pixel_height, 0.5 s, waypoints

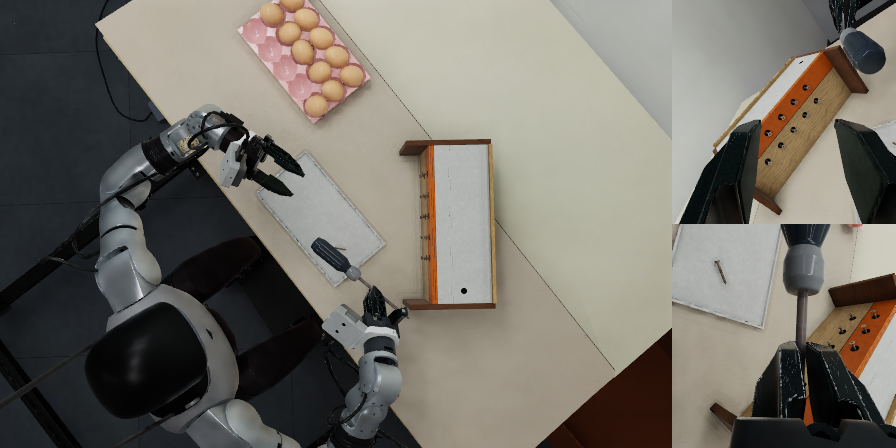R 62 1053 -76, -5 68 73, 50 -62 61, 6. L -71 1022 107, 82 2 -57, -45 63 -63, 41. Camera 1221, 0 100 4, 100 0 0

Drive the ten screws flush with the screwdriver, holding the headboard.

R372267196503506495494 L297184202513511489501
